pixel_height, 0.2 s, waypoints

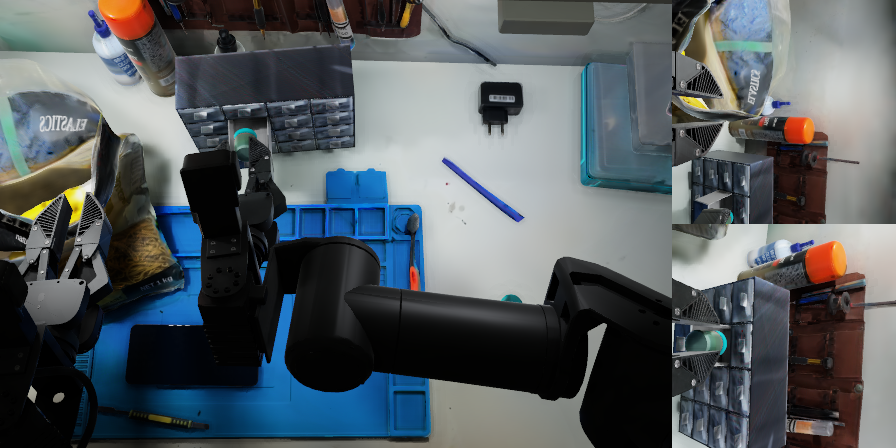R -127 722 319, -11 50 86, 99 0 13, 25. L -287 658 229, -7 38 92, 100 0 8, 24. Camera 867, -3 95 30, 100 3 0

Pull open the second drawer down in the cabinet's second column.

R245147141502500500490 L078209209500500500501
